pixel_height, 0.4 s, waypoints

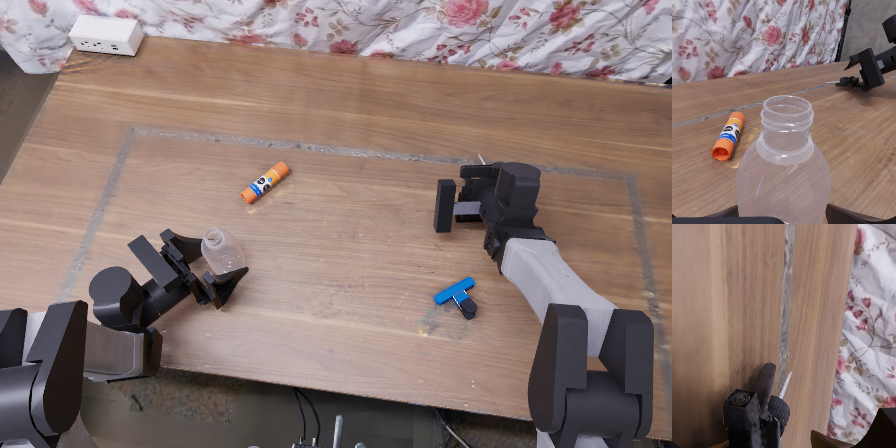R 312 746 450, -2 57 82, -2 -82 57, 56. L -190 747 287, 71 11 69, 70 -3 -71, 74. Camera 782, 0 90 43, 100 0 0

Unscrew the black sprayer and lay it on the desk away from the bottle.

R495183024498500501501 L231256042503501500500
